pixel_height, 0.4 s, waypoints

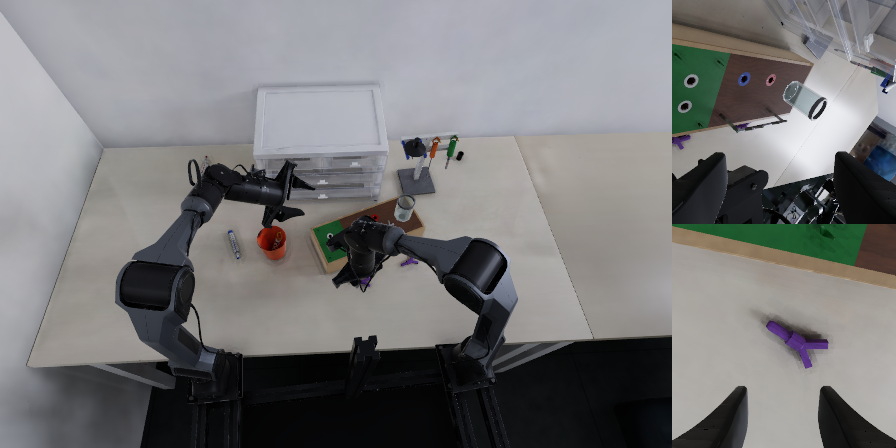R 77 919 368, 7 100 -5, 83 -3 55, 39. L -70 758 502, 75 61 24, 39 -71 59, 60. Camera 990, 1 87 50, 100 -1 0

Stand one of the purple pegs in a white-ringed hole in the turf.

R365276072495547512501 L303199232500500500499
